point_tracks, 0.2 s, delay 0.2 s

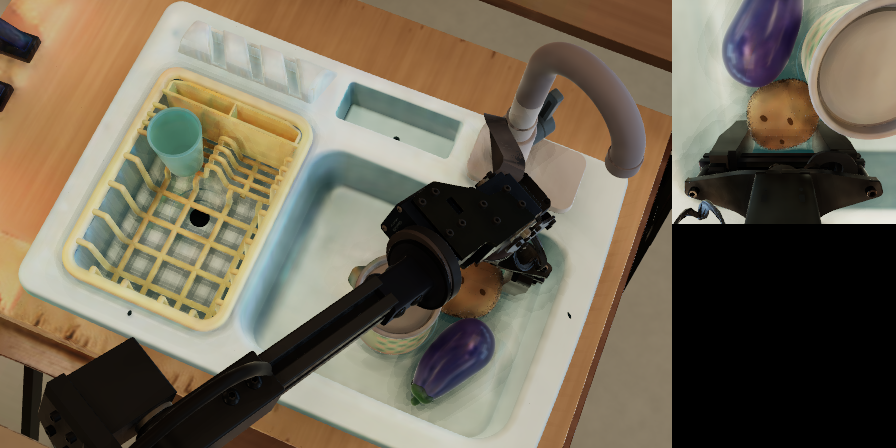R 108 28 728, 5 22 97, -92 -37 13, 49. Camera 741, 0 -32 -95
0: (493.9, 225.6, 0.612)
1: (517.9, 276.8, 0.724)
2: (433.9, 243.4, 0.733)

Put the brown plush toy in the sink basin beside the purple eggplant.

0: (499.1, 221.4, 0.617)
1: (521.9, 273.0, 0.729)
2: (437.6, 240.2, 0.738)
